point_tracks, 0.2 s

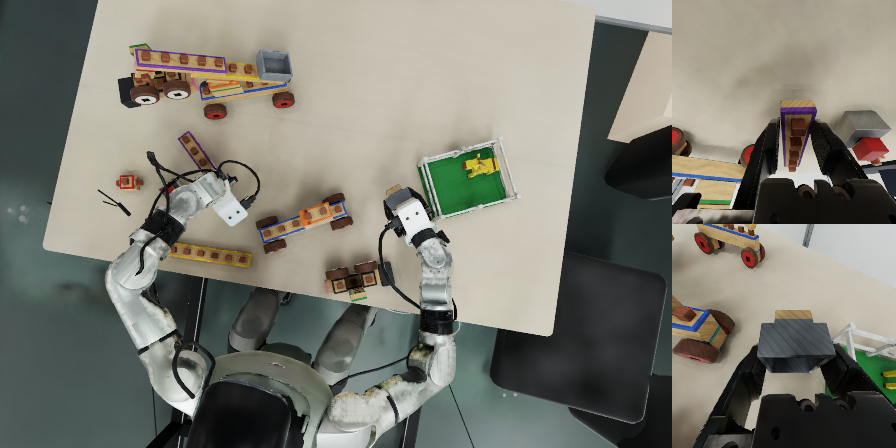R 132 -54 856, -36 -75 55, 87 -49 -9, 52. L -263 -89 900, -14 -16 98, -81 58 -2, 31. Camera 935, 0 -7 -100
0: (425.0, 242.1, 0.789)
1: (382.8, 206.9, 0.859)
2: (412.5, 190.3, 0.852)
10: (210.1, 188.2, 0.783)
11: (209.7, 190.9, 0.899)
12: (228.4, 177.8, 0.901)

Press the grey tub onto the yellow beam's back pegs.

0: (427.9, 242.1, 0.759)
1: (392.7, 200.3, 0.826)
2: (405.6, 191.7, 0.819)
10: (199.2, 179.3, 0.775)
11: (208.7, 178.4, 0.893)
12: (215.4, 172.5, 0.892)
